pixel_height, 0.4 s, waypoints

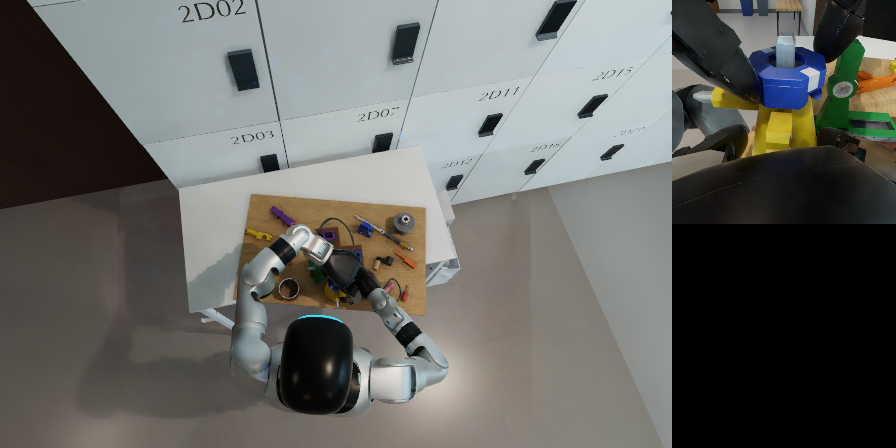R 15 1133 249, -92 35 -18, -19 0 98, 53, tips -29 52 137, -31 114 129, -55 42 57. L 11 1071 250, -24 95 -18, 76 7 -64, 47, tips 30 53 129, 34 111 128, 56 43 50. Camera 1181, 1 93 36, 100 -1 0

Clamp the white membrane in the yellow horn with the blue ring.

R336287050501500500508t500500500i500500500 L336284111498501498507t500501500i500500500
